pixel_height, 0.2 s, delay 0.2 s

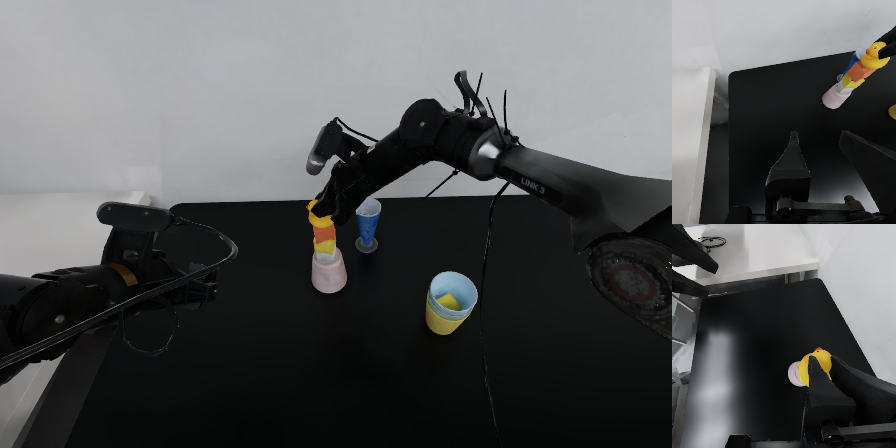R -40 406 399, -66 74 16, 23 0 97, 16. L -215 393 259, 13 76 64, 98 0 -20, 55. Camera 629, -3 75 66, 100 4 0

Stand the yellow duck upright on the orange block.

R322207216499499499496 L190274236500500500499
